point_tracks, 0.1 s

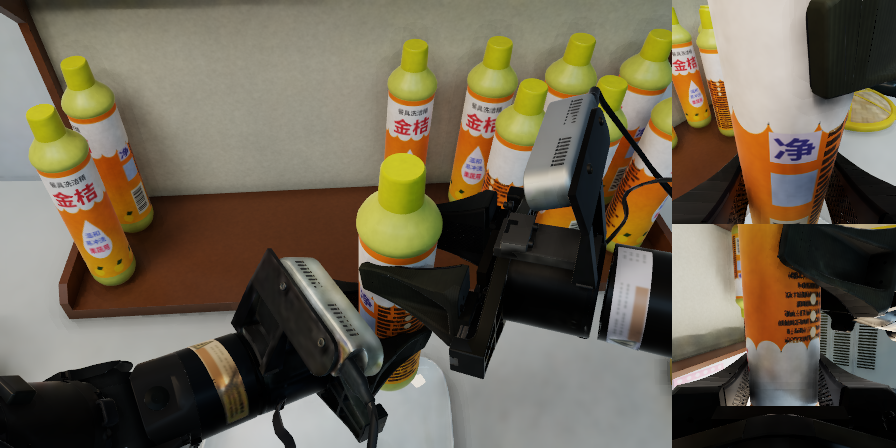R 39 18 377, -89 -17 43, -43 65 -63, 46. L 45 72 436, 84 -22 50, 52 60 -61, 43. Camera 550, -1 -69 -72
0: (587.3, 289.9, 0.326)
1: (411.4, 218.8, 0.398)
2: (375.8, 285.7, 0.357)
10: (253.4, 371.2, 0.376)
11: (419.0, 346.8, 0.417)
12: (372.2, 289.9, 0.455)

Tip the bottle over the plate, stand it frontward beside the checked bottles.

0: (586.3, 289.7, 0.327)
1: (399.4, 240.2, 0.384)
2: (388.0, 261.9, 0.371)
10: (255.1, 373.7, 0.374)
11: (436.6, 368.6, 0.404)
12: (363.4, 276.9, 0.463)
